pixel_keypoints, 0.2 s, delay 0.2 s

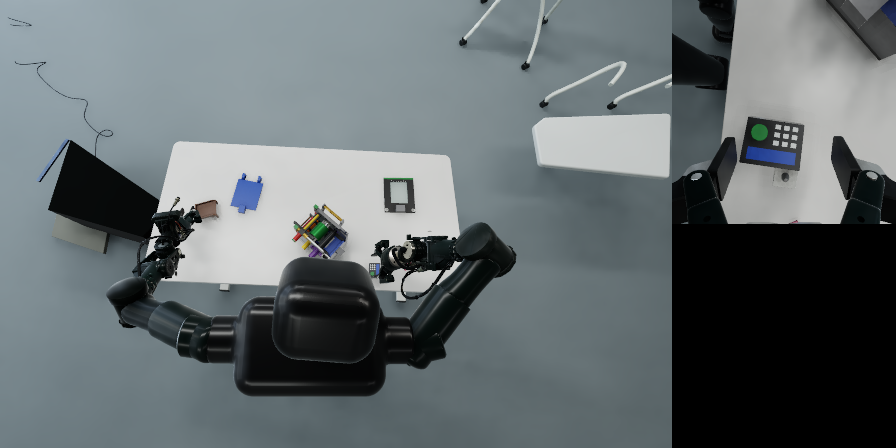R 139 149 1200, -35 29 89, -8 -96 28, 72. L -565 -51 1284, -13 -52 85, 99 -14 6, 37. Camera 1283, 1 -31 -95

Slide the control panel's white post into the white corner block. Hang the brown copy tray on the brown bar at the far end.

R558558499541588497542545502 L345505500361478500343481500
